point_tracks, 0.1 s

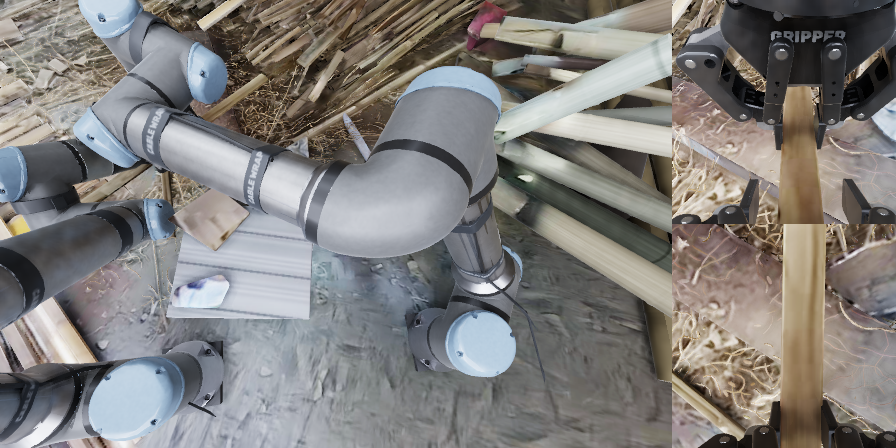R -356 -240 684, -13 21 97, 78 63 -3, 29. L -390 -200 664, 37 -42 83, 78 63 -3, 60. Camera 765, 7 -34 -94
0: (171.7, 96.2, 0.567)
1: (185.8, 121.9, 0.684)
2: (200.8, 134.0, 0.683)
10: (125.3, 151.3, 0.564)
11: (187.7, 151.8, 0.663)
12: (162.7, 131.5, 0.665)

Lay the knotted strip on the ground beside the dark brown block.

0: (171.7, 96.3, 0.567)
1: (190.3, 125.6, 0.684)
2: (196.4, 130.5, 0.684)
10: (125.3, 151.2, 0.564)
11: (181.4, 146.6, 0.663)
12: (168.9, 136.4, 0.665)
